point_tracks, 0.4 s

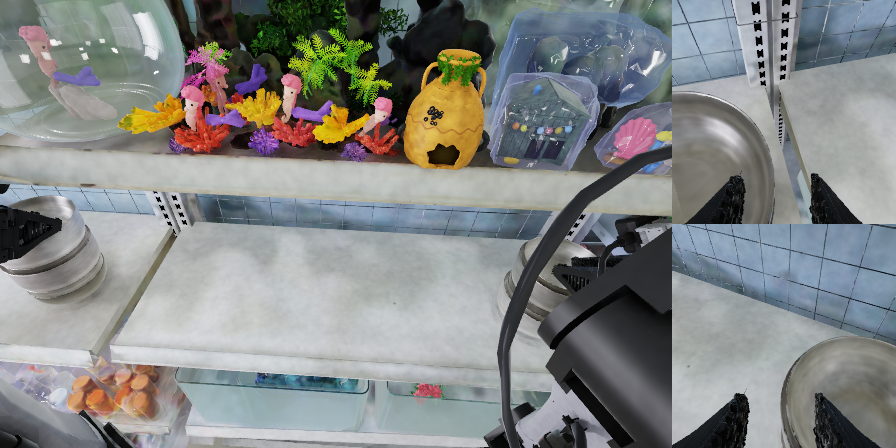R 327 63 471, -37 -27 89, 92 -26 31, 35. L -437 -1 507, 27 -13 95, 95 20 -24, 36. Camera 555, 2 -73 -68
0: (681.5, 312.7, 0.364)
1: (557.0, 275.3, 0.463)
2: (584.7, 263.6, 0.479)
10: (-69.6, 236.5, 0.392)
11: (57.7, 227.2, 0.500)
12: (30.2, 219.7, 0.514)

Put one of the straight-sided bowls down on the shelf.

0: (648.2, 289.5, 0.393)
1: (538.5, 268.8, 0.497)
2: (565.4, 259.0, 0.513)
10: (-40.4, 244.1, 0.418)
11: (72.2, 232.4, 0.529)
12: (44.5, 224.6, 0.539)
